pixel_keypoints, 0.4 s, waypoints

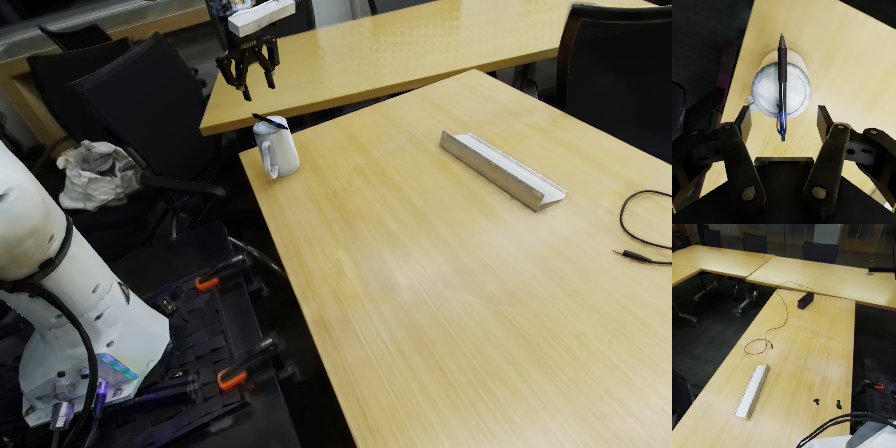R -169 -294 903, 17 73 66, 71 -55 43, 62. Camera 556, -18 -73 -66

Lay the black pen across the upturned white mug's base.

R396175451395281448435251463
